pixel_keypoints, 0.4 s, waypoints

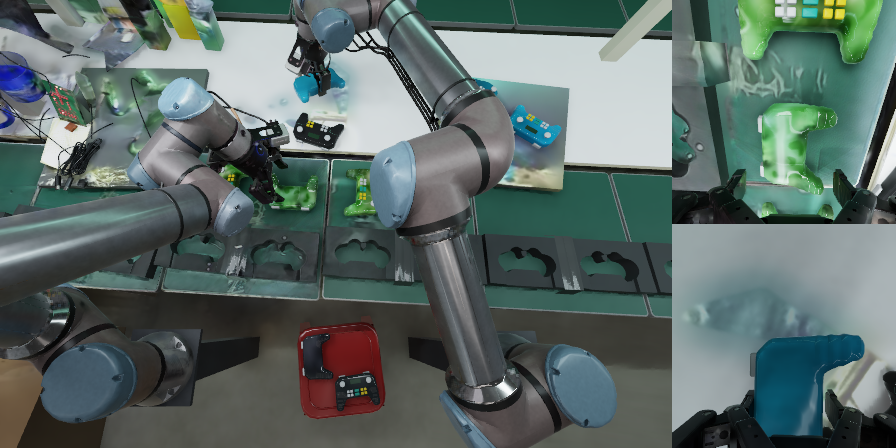R -58 -412 868, -2 32 95, 45 85 -27, 72. L -134 -102 742, 39 33 86, 5 -94 34, 88. Camera 757, 0 -33 -94

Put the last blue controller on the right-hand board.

R546220467537267466542288477 L418403500450415498445467502
